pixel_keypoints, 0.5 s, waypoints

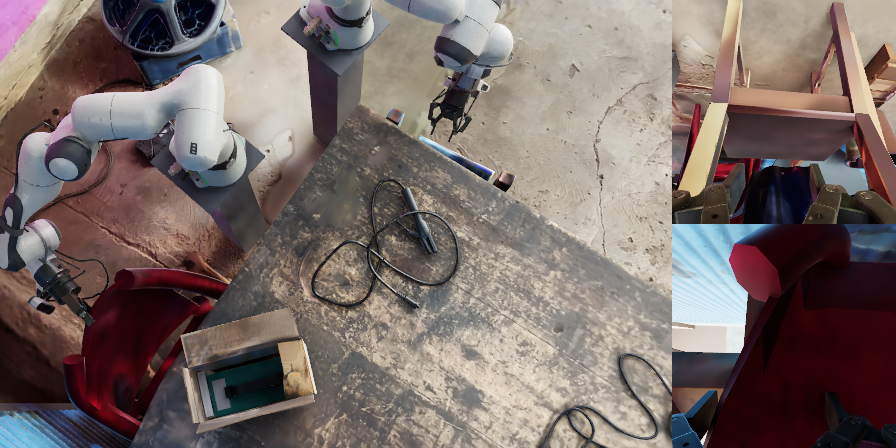R -669 286 2089, 69 70 -15, -3 24 97, 88. L 344 -289 2436, -31 84 44, 92 38 -9, 57. Camera 2015, 0 -23 -97

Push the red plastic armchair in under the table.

R239609501260651499271659499 L618318500614374500595363500
